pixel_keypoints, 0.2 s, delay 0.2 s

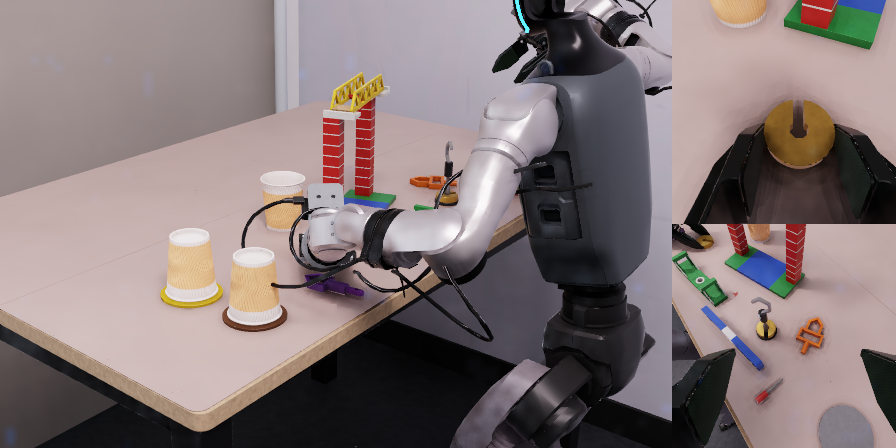R 296 -259 1621, -78 63 0, -28 -35 89, 82. L -16 46 1381, -7 18 98, 100 -2 7, 44. Camera 564, 1 -93 -37

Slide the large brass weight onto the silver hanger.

R725210500685284500659266500 L495525502507545501472546502
